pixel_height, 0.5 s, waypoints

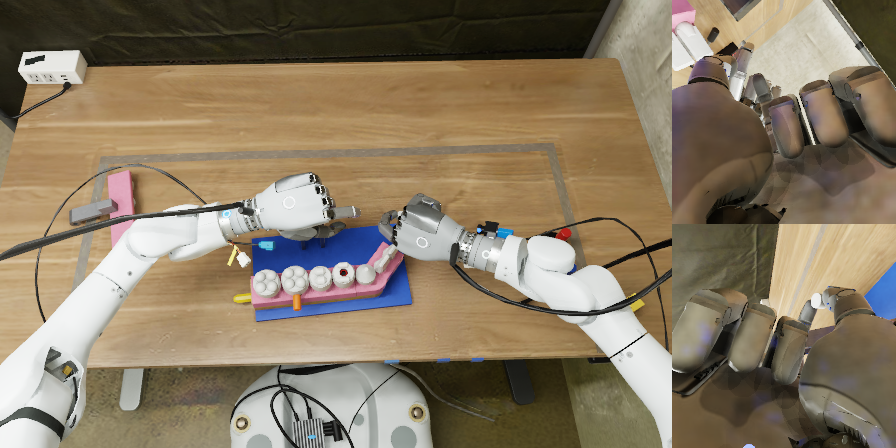R 119 904 434, -13 57 81, 89 42 -15, 9, tips -58 -156 223, -56 -174 225, -31 -146 129, -10 -149 126, 9 -156 117. L 20 859 406, 61 72 33, 65 -70 31, 21, tips -49 149 217, -48 179 218, -20 149 122, 1 151 118, 20 157 110. Camera 1036, 0 91 42, 100 0 0

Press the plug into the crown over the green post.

R356253163520458460491t500501500r500500500 L347220177500500500502t500501500i500500500
